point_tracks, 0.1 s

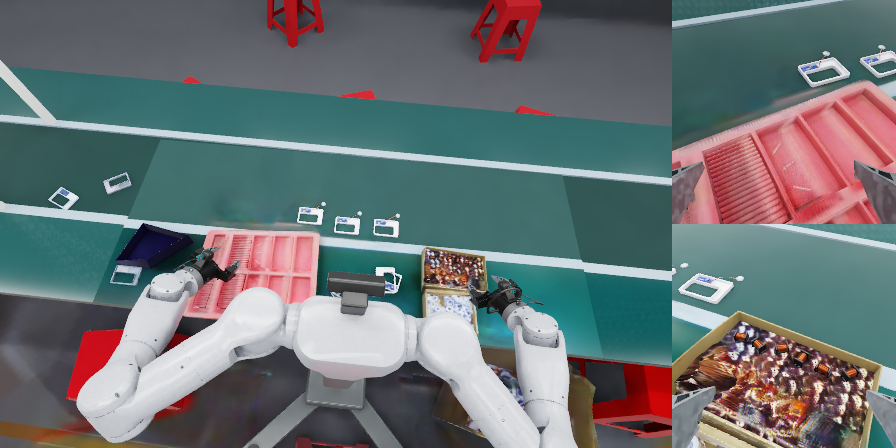R 457 180 1140, -22 -42 88, 96 -23 13, 82. L -343 103 1161, 39 -36 85, 88 43 -22, 83. Camera 1266, 2 -46 -89
0: (505.7, 305.1, 1.034)
1: (466.8, 285.6, 1.133)
2: (496.4, 277.3, 1.146)
10: (202.5, 274.1, 1.059)
11: (241.9, 263.6, 1.150)
12: (215.8, 249.1, 1.172)

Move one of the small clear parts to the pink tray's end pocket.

10: (203.1, 273.3, 1.060)
11: (237.1, 260.5, 1.157)
12: (221.4, 251.6, 1.170)
